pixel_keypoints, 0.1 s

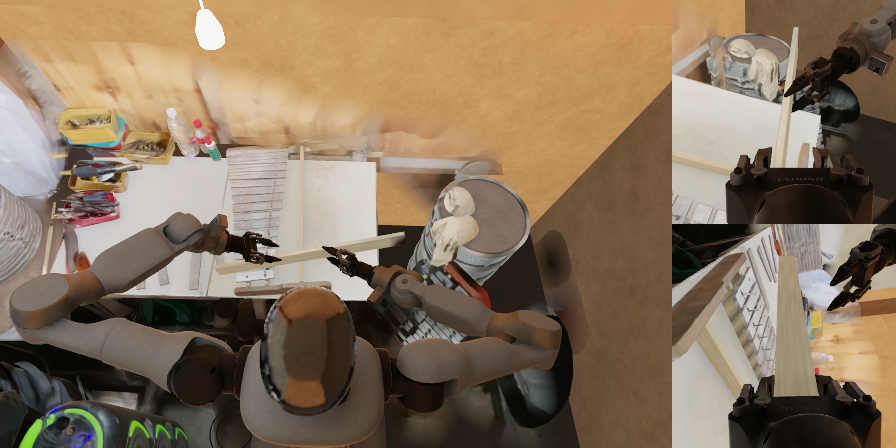R -33 94 1308, -83 -36 44, -13 -63 -77, 48. L -180 88 1244, 77 22 60, 23 79 -57, 50. Camera 1385, 2 -47 -88

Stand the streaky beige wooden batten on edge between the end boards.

R520562490489547476486541501 L416529513451554514449530509
